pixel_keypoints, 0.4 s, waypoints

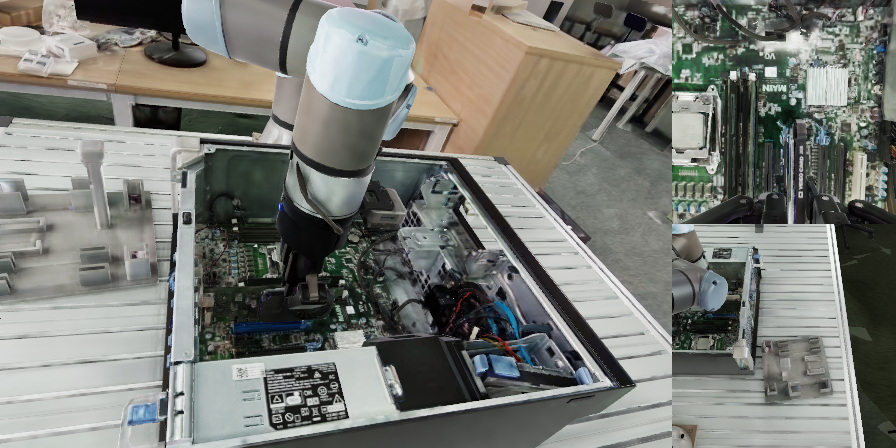R -56 90 501, -26 73 63, 23 68 -69, 17. Camera 491, 23 -74 -63

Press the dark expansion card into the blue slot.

R478507502454605488456625510
